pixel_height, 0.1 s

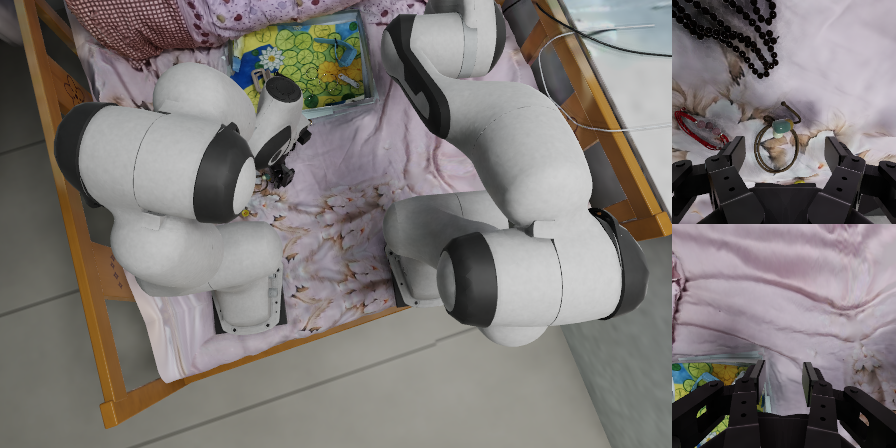R 193 940 474, 0 100 0, 10 0 -99, 34. L -173 1155 308, -23 94 -25, 73 0 -68, 70. Camera 1214, 0 99 16, 100 0 0

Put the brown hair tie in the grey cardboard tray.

R428070274500500500499 L266173059500499500501
